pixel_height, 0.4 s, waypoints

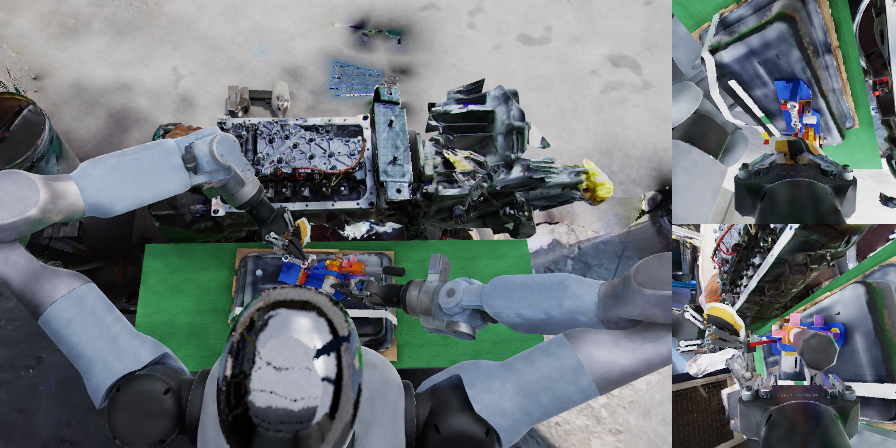R 23 1077 294, -76 60 25, 57 80 -18, 39. L -58 1037 353, 56 69 -46, 47 19 86, 6. Camera 1726, 1 92 38, 100 -1 0

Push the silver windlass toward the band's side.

R330289633500500500501 L302258689500500500499
